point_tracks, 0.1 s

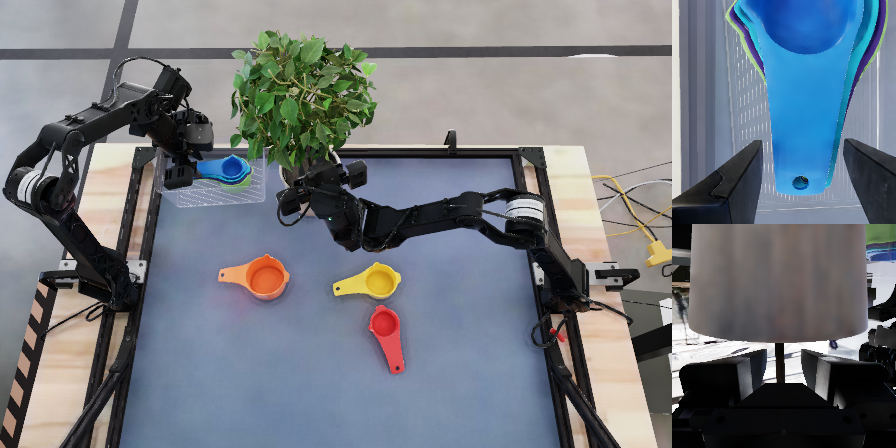R -56 -126 1001, -41 -76 50, -91 38 -17, 30. L -311 -131 1103, 25 39 89, 6 91 -42, 41. Camera 1027, 1 -42 -91
0: (332.3, 205.6, 0.940)
1: (319.9, 157.7, 1.005)
2: (297.1, 166.4, 0.996)
10: (168.1, 136.6, 0.997)
11: (197.1, 177.6, 1.091)
12: (198.6, 154.2, 1.116)

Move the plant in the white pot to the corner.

0: (332.3, 205.5, 0.940)
1: (313.2, 160.0, 1.002)
2: (304.2, 163.5, 0.998)
10: (168.3, 137.2, 0.997)
11: (197.2, 178.5, 1.091)
12: (198.8, 154.2, 1.117)
